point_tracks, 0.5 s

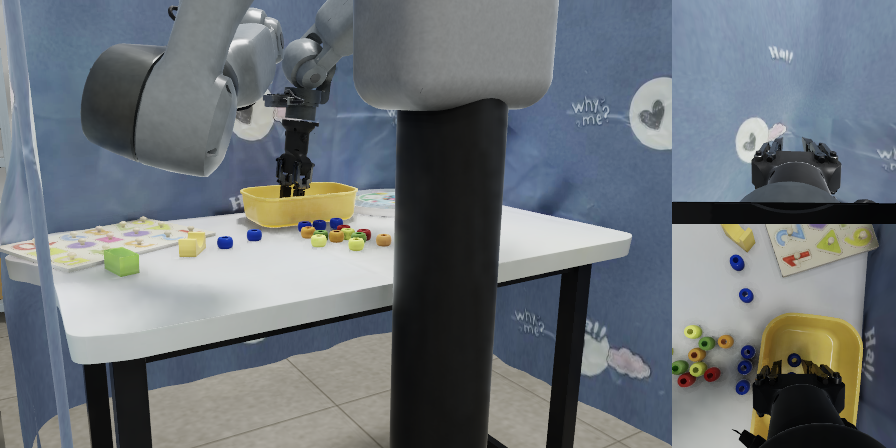R -96 -28 1230, -11 98 18, -60 -21 77, 41. L -375 -248 942, -90 -2 44, 43 -20 88, 39. Camera 268, 0 -98 -22
0: (295.8, 154.1, 1.208)
1: (298.4, 213.5, 1.206)
2: (283.0, 208.0, 1.253)
10: (161.8, 63.4, 0.889)
11: (118.8, 71.8, 0.968)
12: (90.3, 70.6, 0.915)

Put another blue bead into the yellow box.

0: (322.2, 117.6, 1.179)
1: (325.9, 178.6, 1.192)
2: (312.2, 171.7, 1.242)
10: (161.6, 63.2, 0.889)
11: (118.7, 71.7, 0.968)
12: (90.0, 70.4, 0.915)
